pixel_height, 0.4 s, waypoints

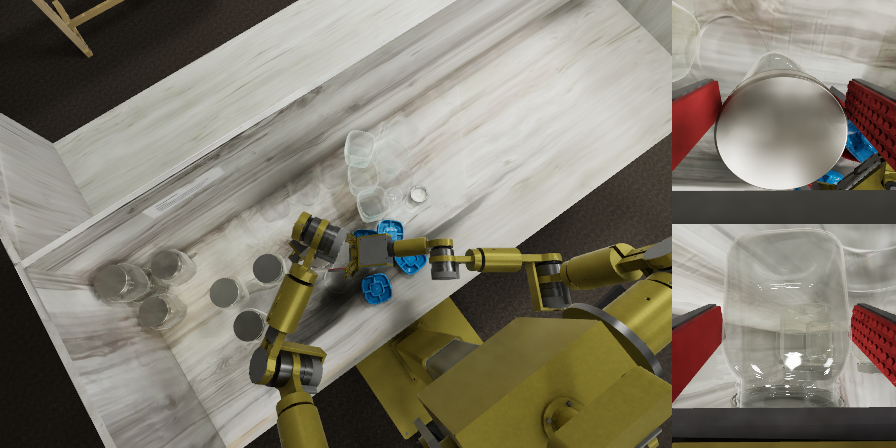R -21 1196 161, -86 50 -3, 3 -1 -100, 80. L -69 1135 180, 1 100 3, 75 -3 66, 78. Camera 1257, 0 98 22, 100 0 0

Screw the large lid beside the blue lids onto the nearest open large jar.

R330256061500500500488 L316246122500536500488
